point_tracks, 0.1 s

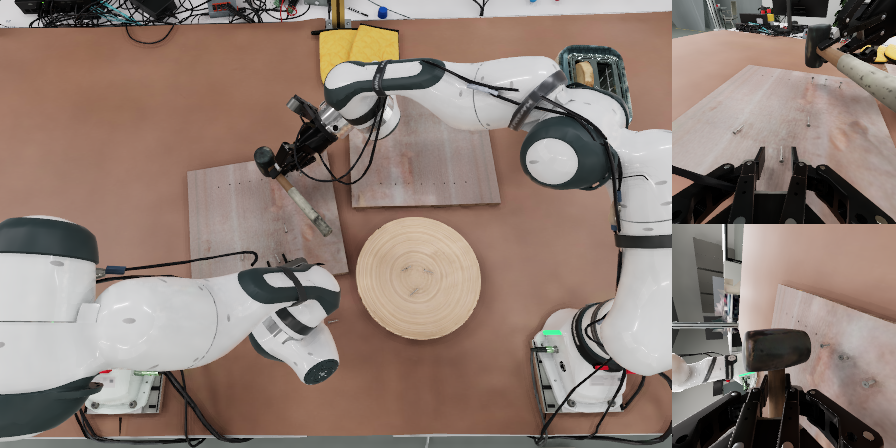R -145 -123 1038, -73 61 32, 43 3 90, 25. L -145 95 1031, -34 -49 80, 90 -41 13, 38. Camera 1034, -3 -35 -93
0: (311.8, 141.4, 1.000)
1: (272.3, 172.7, 1.018)
2: (282.3, 175.2, 1.059)
10: (288.7, 293.1, 0.934)
11: (287.5, 257.7, 1.034)
12: (265.8, 267.6, 1.027)

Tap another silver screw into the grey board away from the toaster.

0: (311.8, 141.4, 1.000)
1: (275.0, 173.5, 1.029)
2: (279.6, 174.6, 1.047)
10: (289.9, 292.3, 0.936)
11: (287.7, 257.2, 1.036)
12: (266.4, 267.4, 1.028)
